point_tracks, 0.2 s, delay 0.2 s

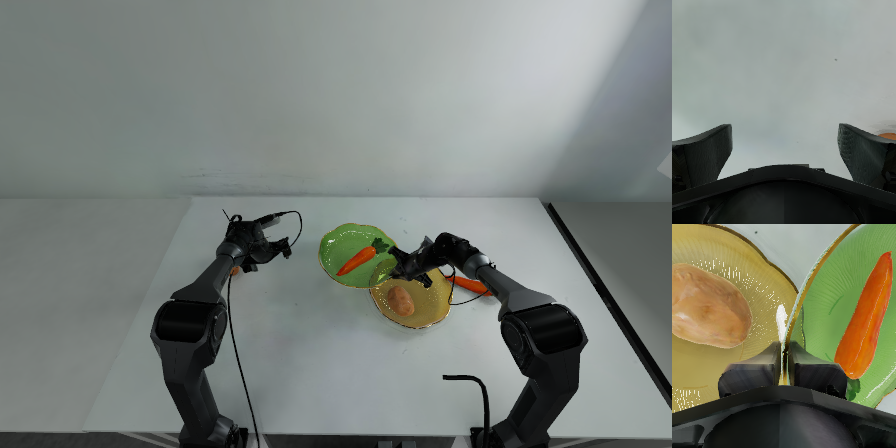R 168 142 878, -43 40 81, -73 -68 -6, 6. L -192 109 909, 9 40 91, -93 37 -8, 91. Camera 851, -1 -67 -74
0: (422.3, 260.9, 0.781)
1: (397.8, 276.4, 0.879)
2: (391.4, 270.4, 0.877)
10: (258.3, 247.2, 0.800)
11: (253.5, 267.8, 0.905)
12: (288.6, 253.7, 0.913)

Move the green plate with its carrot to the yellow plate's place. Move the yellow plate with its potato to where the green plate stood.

0: (394.3, 253.1, 0.811)
1: (372.9, 268.3, 0.909)
2: (367.9, 264.0, 0.907)
10: (238.1, 248.2, 0.814)
11: (229.3, 268.2, 0.912)
12: (265.1, 253.6, 0.936)
